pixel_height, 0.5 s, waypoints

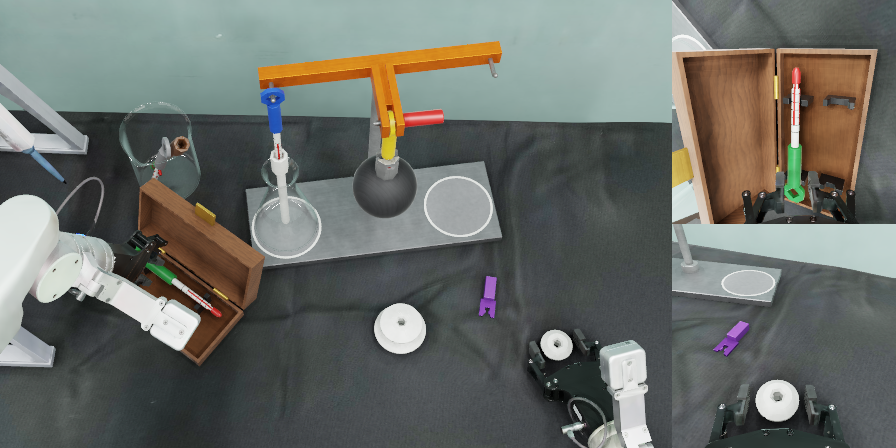R 281 1108 382, -26 37 89, 96 0 28, 53. L -239 1070 474, 26 90 34, -55 43 -72, 23. Camera 1126, 0 89 45, 100 0 0

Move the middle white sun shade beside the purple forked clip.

R561373041500501500514 L148270056500500500499
